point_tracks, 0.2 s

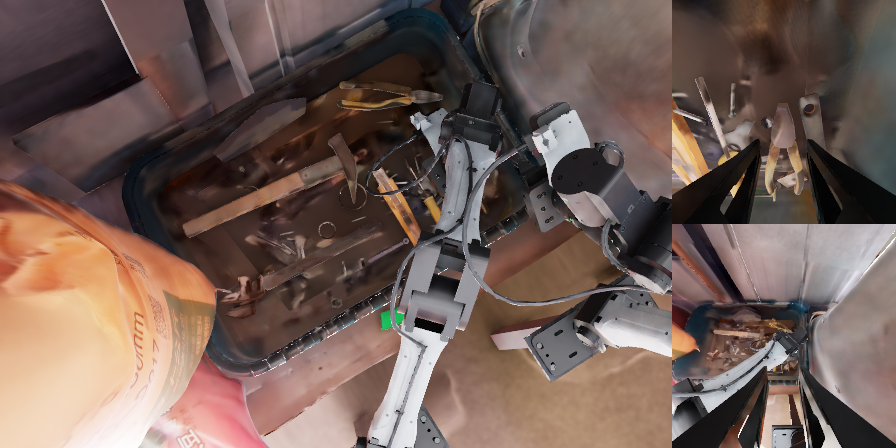R 234 -80 1075, -36 -48 80, 85 -52 8, 34. L 197 -83 1519, 0 17 99, 85 -52 9, 49. Camera 2222, 0 -15 -99
0: (590.4, 203.9, 0.979)
1: (512.3, 169.3, 1.073)
2: (550.2, 146.1, 1.077)
10: (461.7, 158.4, 1.401)
11: (468.8, 164.9, 1.522)
12: (434.9, 185.8, 1.516)

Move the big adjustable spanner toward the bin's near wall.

0: (590.4, 203.9, 0.979)
1: (512.1, 169.3, 1.073)
2: (550.3, 145.9, 1.077)
10: (464.8, 152.4, 1.354)
11: (472.0, 159.3, 1.475)
12: (437.0, 181.4, 1.469)
